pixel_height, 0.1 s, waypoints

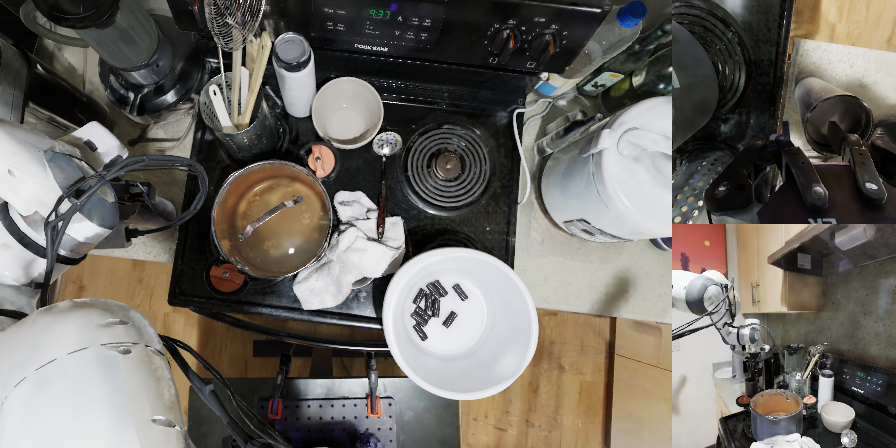R -374 727 126, 1 100 0, -100 1 -1, 45. Camera 861, 1 99 11, 100 -1 0

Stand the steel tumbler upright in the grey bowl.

R140203120499498501499
